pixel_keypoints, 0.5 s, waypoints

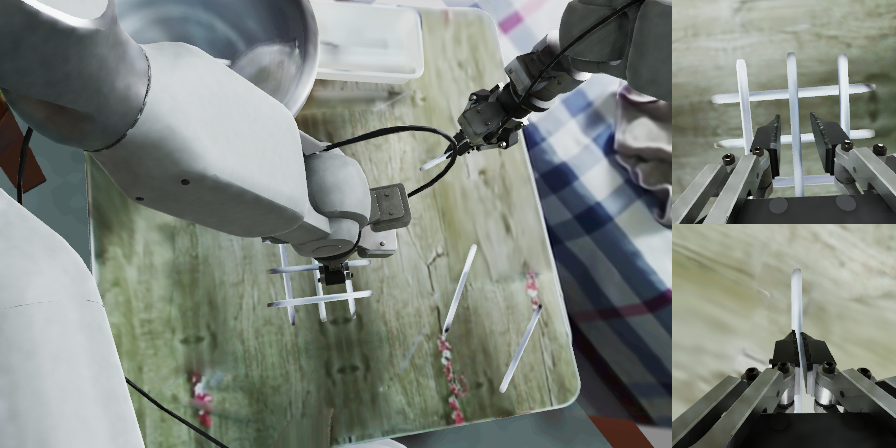R 175 -109 980, -45 38 81, -50 -86 12, 7. L -6 54 867, 1 26 97, 15 96 -25, 25. Camera 848, 25 -28 -93

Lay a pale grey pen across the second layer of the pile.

R673331450620400456614381456 L480434401485508414482452416
